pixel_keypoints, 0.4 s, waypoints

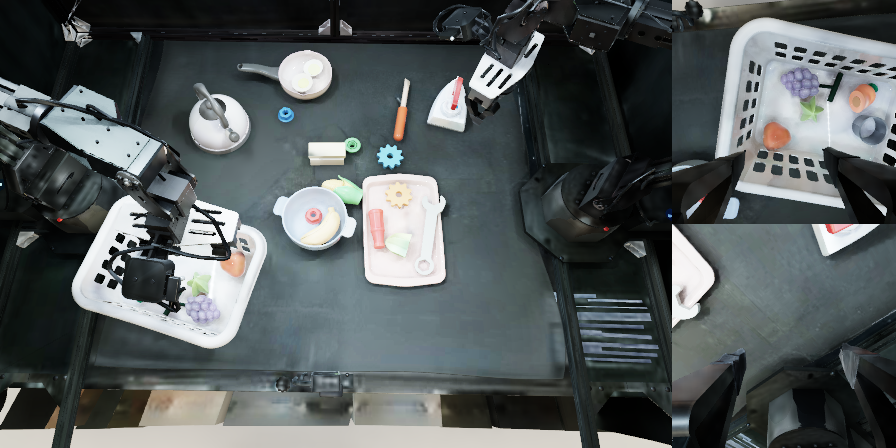R 260 -202 734, 0 36 93, 65 -71 27, 62. L -200 41 632, -3 49 87, -99 -10 3, 62. Camera 784, 0 -35 -94

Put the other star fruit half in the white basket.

R678249500636349499664302501 L452454544438531528489500550
